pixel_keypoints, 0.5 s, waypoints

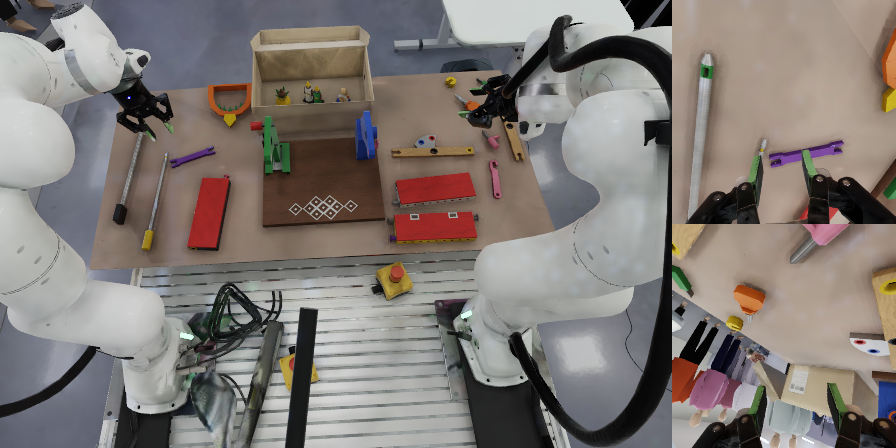R 353 -322 1066, -53 -20 83, -46 88 -8, 65. L -472 -250 1082, 19 51 84, 91 -41 5, 42. Camera 939, -1 -43 -90

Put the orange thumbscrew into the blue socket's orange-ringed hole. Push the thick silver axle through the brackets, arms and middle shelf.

R677307524652304535636335534 L281310504314357508295361510
